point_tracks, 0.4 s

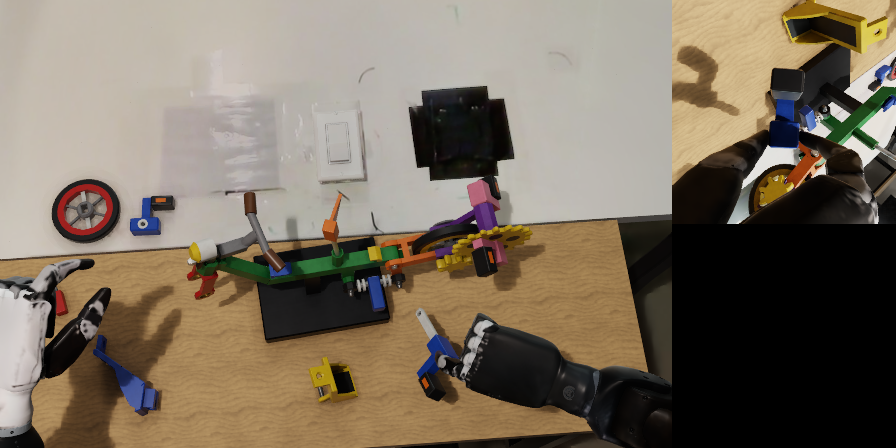R 131 160 985, -52 -9 85, -79 -32 -52, 21, tips 15 89 169, 14 128 188, 6 91 124, -8 97 116, -31 110 118. L -243 56 848, 68 -56 47, -28 -79 -54, 29, tips -12 96 163, -12 148 170, -3 110 116, 11 112 111, 35 114 109. Camera 1118, 0 -35 -94
0: (519.6, 386.3, 0.883)
1: (460.0, 364.0, 0.996)
2: (434.8, 355.8, 0.974)
3: (0.015, 0.089, 0.169)
4: (0.014, 0.128, 0.188)
5: (0.006, 0.091, 0.124)
6: (-0.008, 0.097, 0.116)
7: (-0.031, 0.110, 0.118)
10: (-6.9, 354.8, 0.792)
11: (85.8, 261.3, 0.835)
12: (106.8, 297.5, 0.862)
13: (-0.012, 0.096, 0.163)
14: (-0.012, 0.148, 0.170)
15: (-0.003, 0.110, 0.116)
16: (0.011, 0.112, 0.111)
17: (0.035, 0.114, 0.109)

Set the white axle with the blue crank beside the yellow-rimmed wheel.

0: (517.6, 385.7, 0.895)
1: (477.8, 355.9, 1.012)
2: (463.1, 353.0, 1.006)
10: (-8.3, 354.3, 0.792)
11: (83.2, 258.2, 0.832)
12: (107.1, 299.6, 0.863)
14: (-0.012, 0.147, 0.170)
